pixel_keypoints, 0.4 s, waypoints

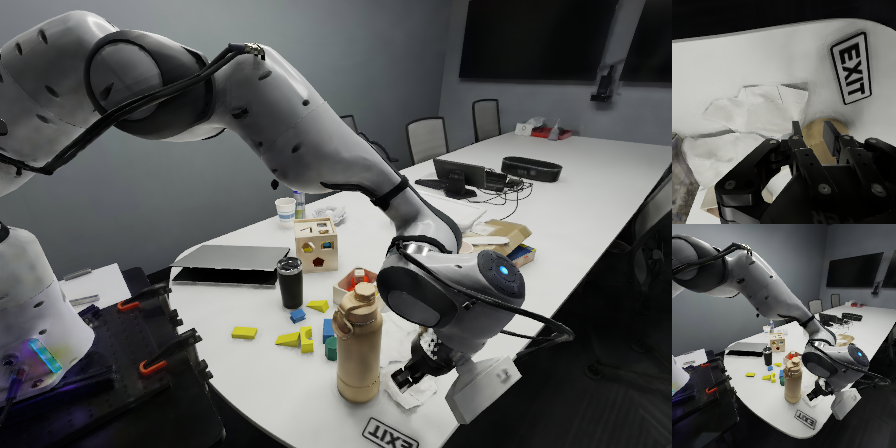R 141 304 629, -18 72 68, -84 25 -49, 30. Camera 640, -2 -90 -44

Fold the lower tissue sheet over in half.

R585721566575747558554767557
